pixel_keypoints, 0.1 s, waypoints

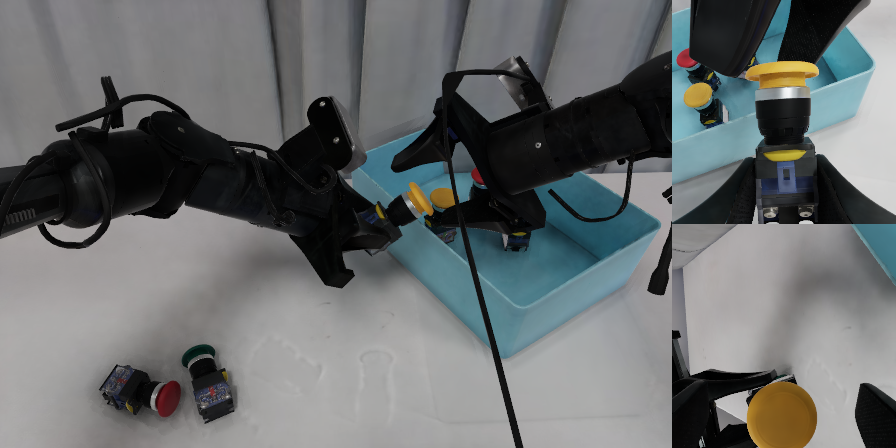R 93 -35 588, -73 25 64, 63 62 47, 78. L 35 1 594, 76 22 62, 28 74 -61, 27. Camera 576, -1 -75 -67

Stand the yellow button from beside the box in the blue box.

R702400508556405491610511497 L436454501538512514532490486
